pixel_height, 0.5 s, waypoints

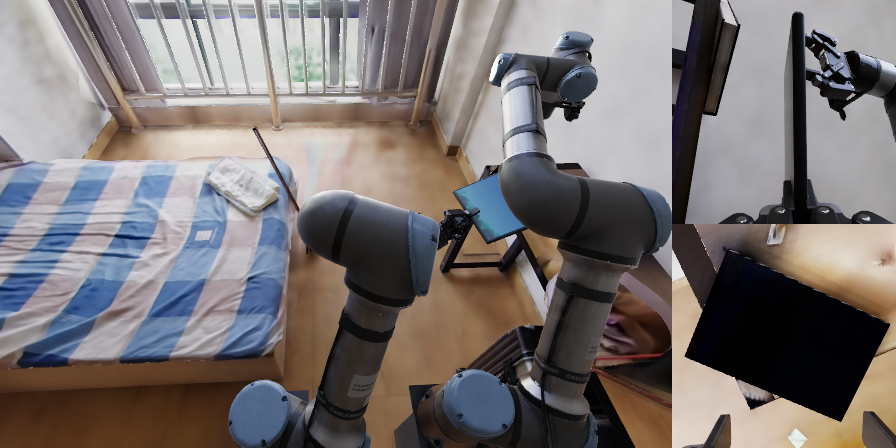R 589 633 848, 0 100 0, -35 0 -94, 88. L 417 714 632, 84 -40 37, -45 -89 7, 9. Camera 769, 1 77 63, 100 -1 0

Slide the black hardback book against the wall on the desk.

R519146135500500500500 L451212087499504467491
